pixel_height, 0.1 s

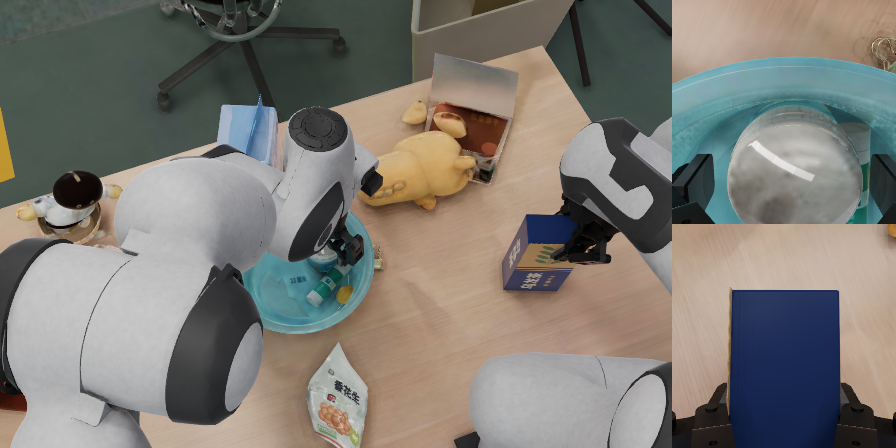R 312 1059 470, -34 94 1, 2 0 100, 38. L -21 1160 507, 0 100 0, 75 0 -66, 80. Camera 1219, 0 91 42, 100 0 0

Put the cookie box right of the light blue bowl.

R563235165500500500537 L322243059500500500460
